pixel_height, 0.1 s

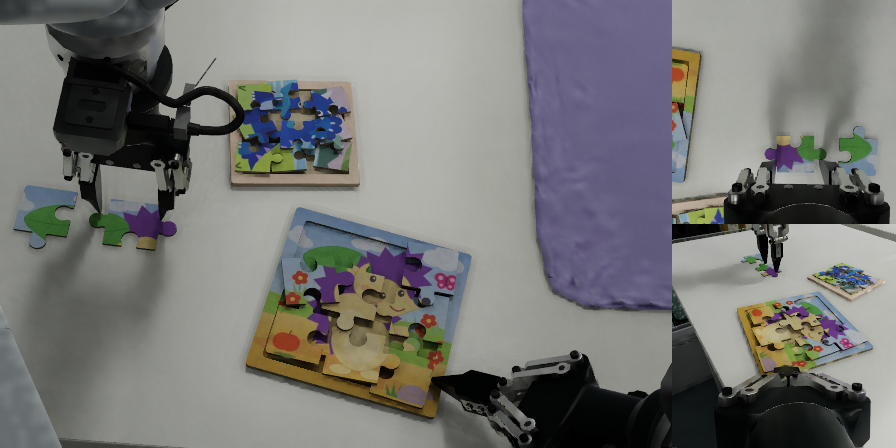R 171 838 382, -69 57 45, 55 0 84, 0. L -74 837 521, 0 100 3, -100 0 7, 48. Camera 851, 9 85 52, 99 -11 0

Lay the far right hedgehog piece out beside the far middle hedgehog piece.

L150202029500500500499
